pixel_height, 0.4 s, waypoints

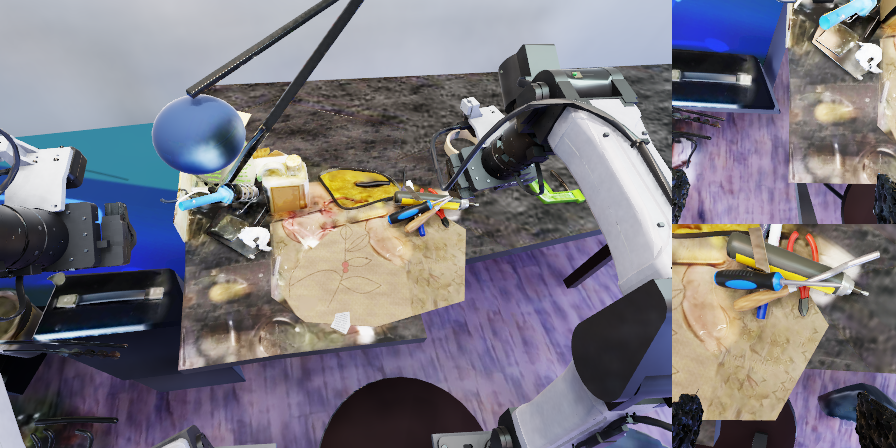R 226 497 396, -10 95 29, 96 1 29, 76. L -298 402 233, -7 88 48, 99 1 13, 94. Camera 709, 0 84 54, 100 0 0

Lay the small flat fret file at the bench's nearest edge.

R449175187499487501478 L073250312506504502500
